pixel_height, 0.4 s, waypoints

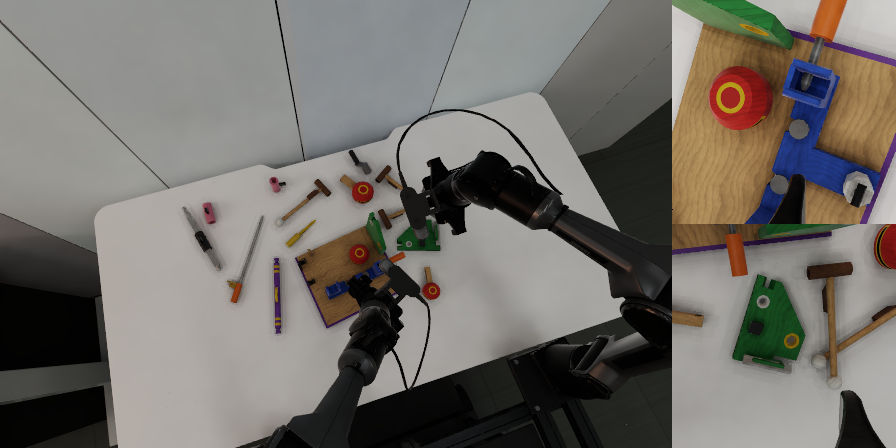R 196 683 268, -10 97 24, -34 -26 90, 41. L 92 824 100, 12 92 38, 72 19 -67, 64. Camera 916, 0 95 31, 100 0 0

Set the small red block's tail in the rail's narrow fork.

R432201233500500500501 L433293054476490492501
